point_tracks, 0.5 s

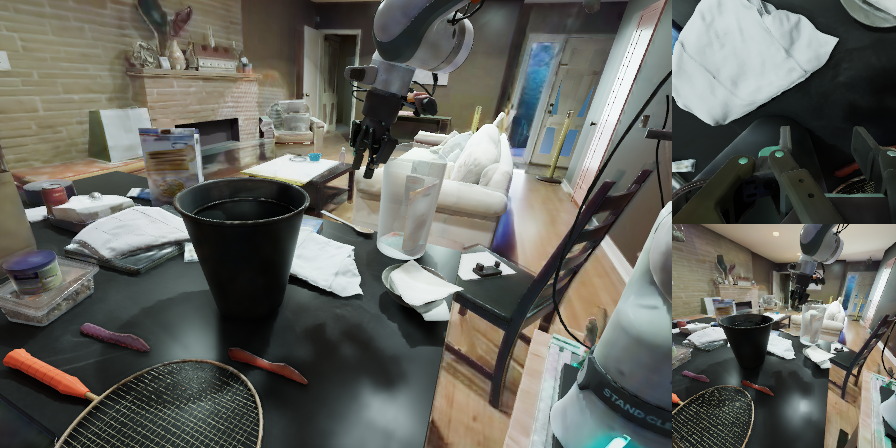R 60 -122 729, -24 86 45, 47 51 -72, 48. Camera 522, 6 -91 -41
0: (378.8, 115.9, 0.675)
1: (354.7, 164.1, 0.753)
2: (370.9, 175.9, 0.704)

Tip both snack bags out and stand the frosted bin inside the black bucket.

0: (439.3, 101.9, 0.761)
1: (409.4, 145.3, 0.837)
2: (422.8, 154.3, 0.782)
